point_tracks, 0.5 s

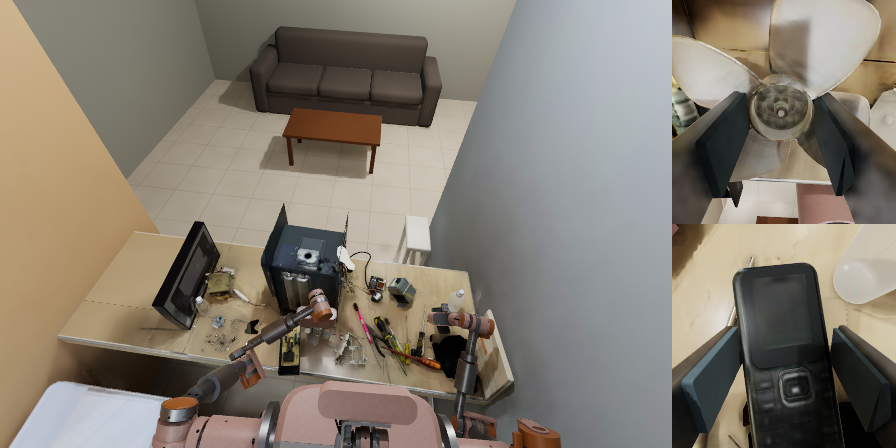R 441 395 1302, 5 25 97, 100 -1 -5, 50. L -75 431 1250, -3 66 75, 100 5 -1, 35. Camera 1307, 2 -66 -75
0: (449.0, 318.8, 1.186)
1: (432.0, 317.5, 1.304)
2: (448.9, 317.6, 1.300)
10: (316.9, 317.4, 1.160)
11: (324.2, 330.7, 1.249)
12: (310.6, 329.9, 1.250)

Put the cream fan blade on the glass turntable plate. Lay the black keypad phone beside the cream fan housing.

0: (423.8, 325.4, 1.132)
1: (409.3, 324.8, 1.245)
2: (415.8, 322.5, 1.250)
10: (283.4, 311.8, 1.135)
11: (289.1, 325.3, 1.225)
12: (284.0, 325.0, 1.225)
